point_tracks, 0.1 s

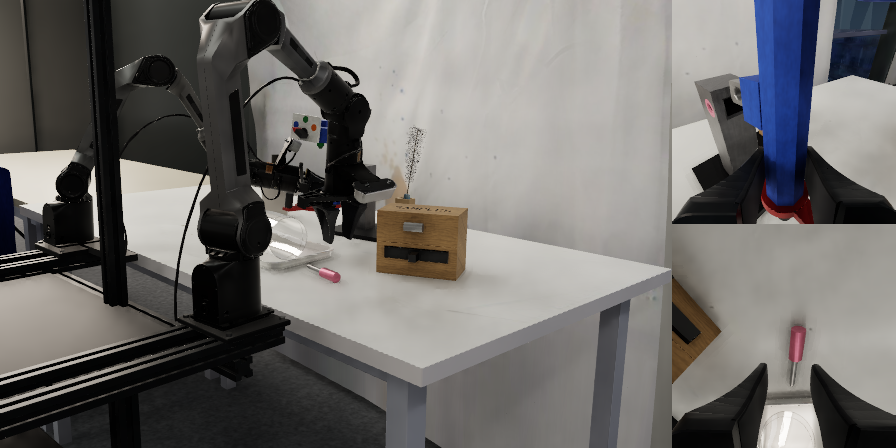R 4 16 1208, -6 93 35, -80 16 -58, 35. L -11 -81 1531, 97 19 18, 13 23 -96, 32. Camera 349, 0 -98 -20
0: (342.9, 167.2, 1.166)
1: (350.7, 230.6, 1.224)
2: (325.7, 235.9, 1.192)
10: (278.1, 176.6, 1.510)
11: (332.6, 189.5, 1.506)
12: (329.7, 185.4, 1.556)

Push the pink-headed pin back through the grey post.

0: (341.5, 178.3, 1.167)
1: (347.5, 242.0, 1.223)
2: (321.7, 246.0, 1.193)
10: (278.8, 173.8, 1.507)
11: (333.4, 180.7, 1.515)
12: (332.4, 179.2, 1.534)
